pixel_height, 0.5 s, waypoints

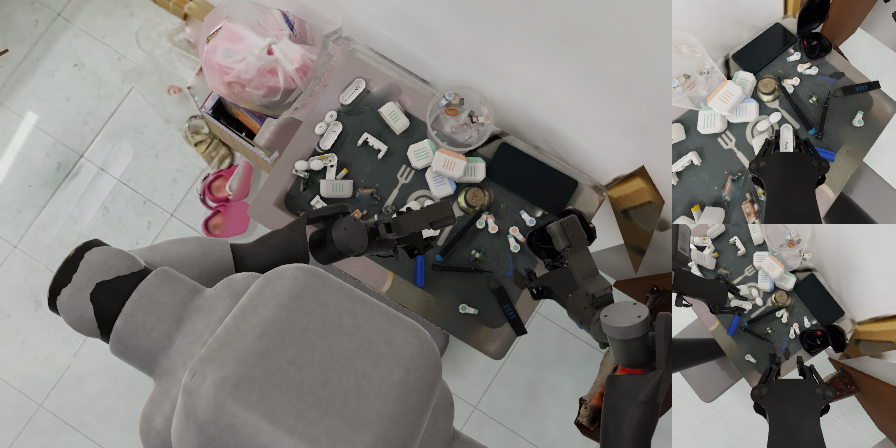R 343 1131 93, -17 89 42, 92 -1 39, 28. L 172 1235 172, 65 74 17, 25 0 -97, 23. Camera 1268, 0 99 15, 100 0 0

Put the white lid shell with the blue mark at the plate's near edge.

R540270137499499501499 L429230035500500499506
